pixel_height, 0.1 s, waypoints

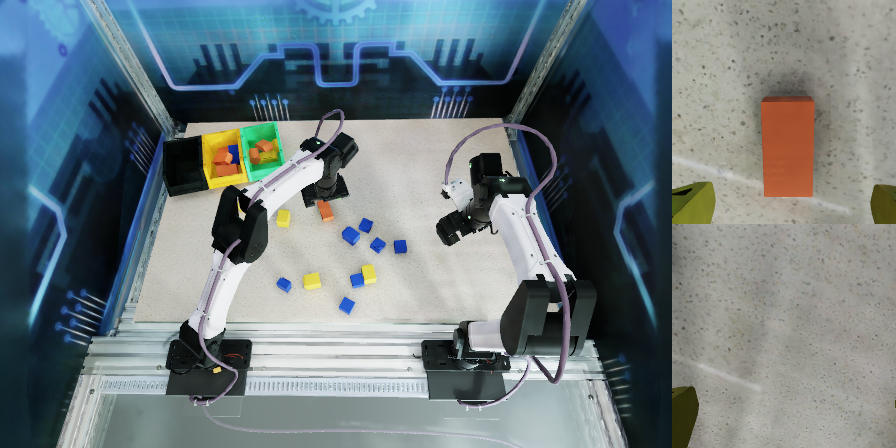R 288 793 435, 1 97 24, 88 -12 45, 88. L -56 865 569, -7 98 20, 95 0 30, 66. Camera 943, -2 87 49, 100 3 0

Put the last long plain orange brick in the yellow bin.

R463227150500500500501 L325203069498498499501
